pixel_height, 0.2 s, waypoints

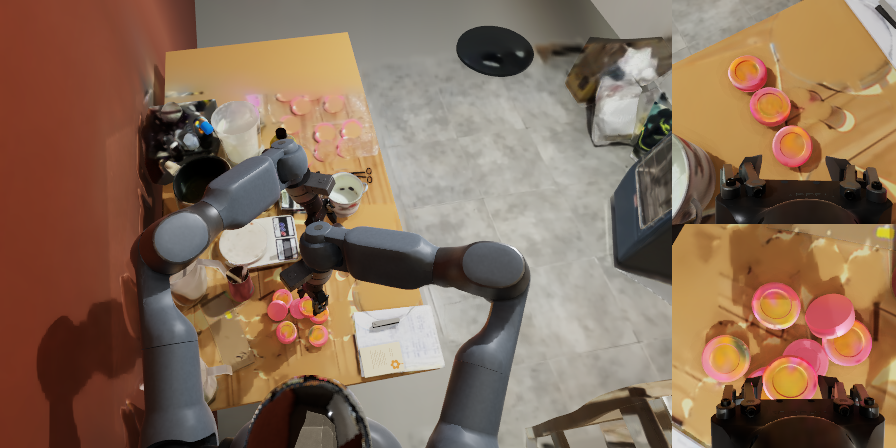R -67 1108 382, -14 98 -11, -61 0 79, 57. L -9 1070 578, 33 93 -13, -38 0 -92, 67. Camera 1146, 0 87 50, 100 -1 0

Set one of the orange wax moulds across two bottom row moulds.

R309305046500500500485 L330234076500500500501
